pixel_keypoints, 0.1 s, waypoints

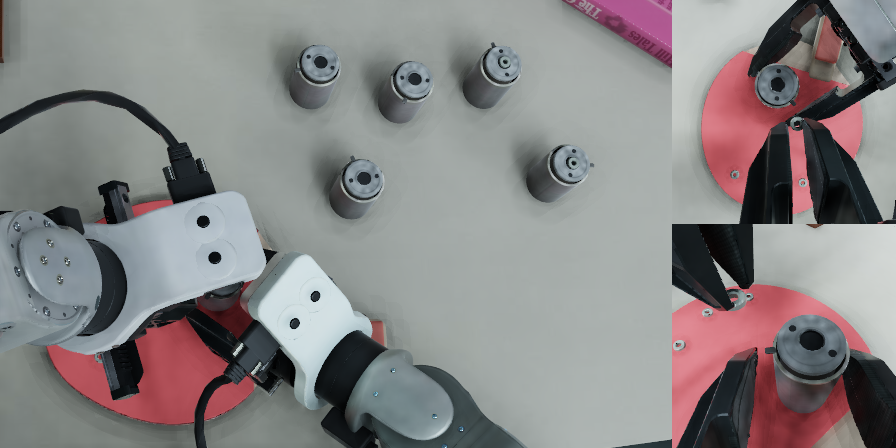R -82 39 701, -78 -47 41, 60 -74 30, 45. L -92 43 643, 32 9 94, 31 93 -19, 7. Camera 733, 16 -25 -96

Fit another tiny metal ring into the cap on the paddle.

R518730498344647497409530499 L258584508368620507358568506
